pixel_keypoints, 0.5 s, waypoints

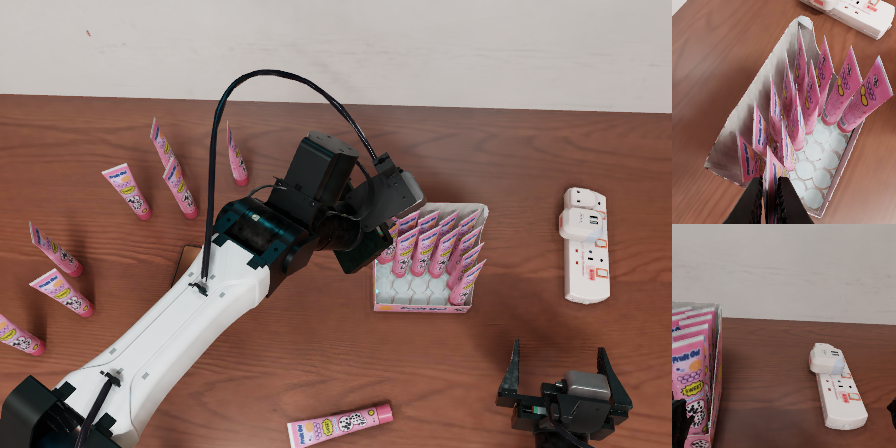R 272 161 680, 16 -86 49, 98 7 -20, 96. L 64 -1 729, 63 0 78, 44 83 -35, 6. Camera 878, 0 -44 -90

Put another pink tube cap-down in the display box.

R724849500671688500770704500 L494501534551514534545496531
